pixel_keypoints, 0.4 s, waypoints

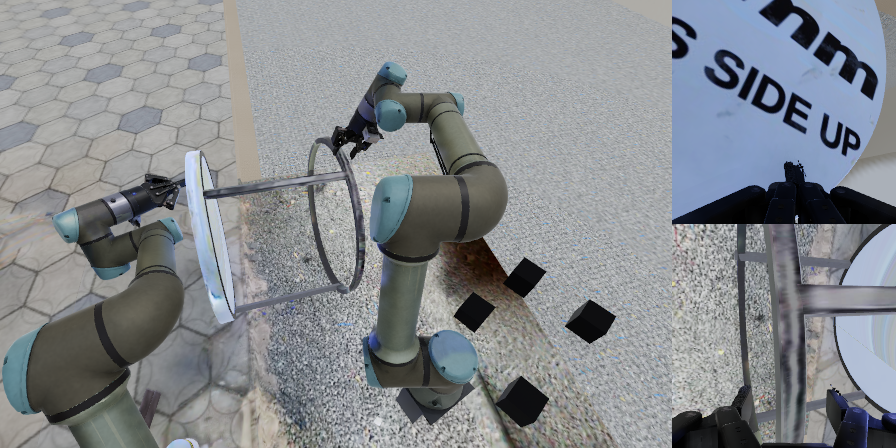R 24 -234 1122, -43 54 72, -87 -4 -49, 64. L -463 -124 1014, 57 -44 70, -69 -71 12, 1. Camera 1321, 0 -63 -77

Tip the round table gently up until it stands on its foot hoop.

R523358505516400503496396507 L309462500346437499349440500
